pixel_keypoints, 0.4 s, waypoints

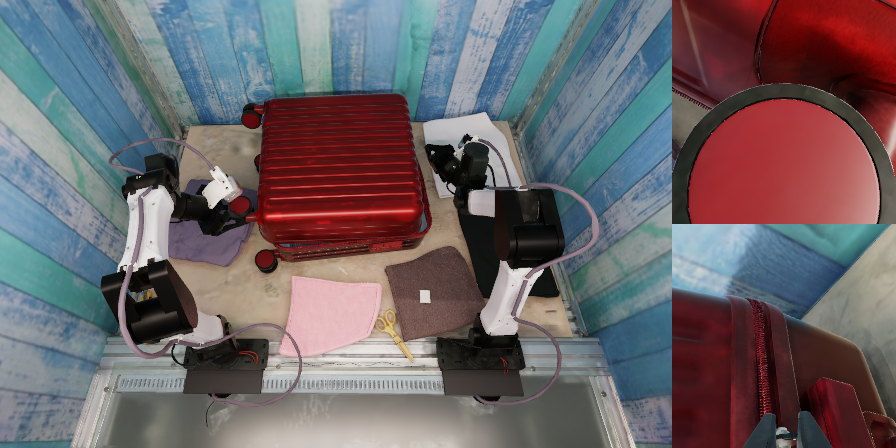R 264 -212 1043, -38 -63 68, 51 47 72, 8. L -239 -24 887, 61 10 78, 50 71 -49, 54. Camera 947, -2 -50 -87

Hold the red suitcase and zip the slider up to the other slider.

R619439484596402496599409489 L347449527396470536388451518
